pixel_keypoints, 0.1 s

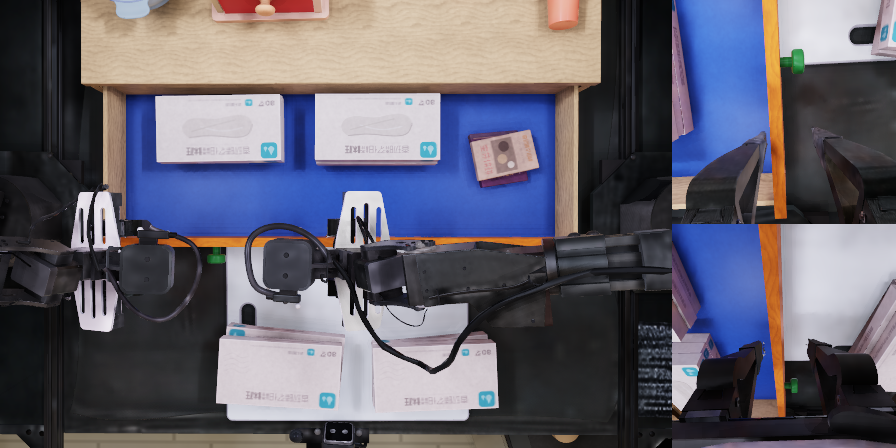R -3 35 634, -34 -2 94, -2 100 2, 34. L -234 37 640, 35 -1 94, 0 100 1, 35. Camera 755, -1 1 -100

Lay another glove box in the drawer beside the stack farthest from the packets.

R549608514510558512510615512 L249606501325616501326558501
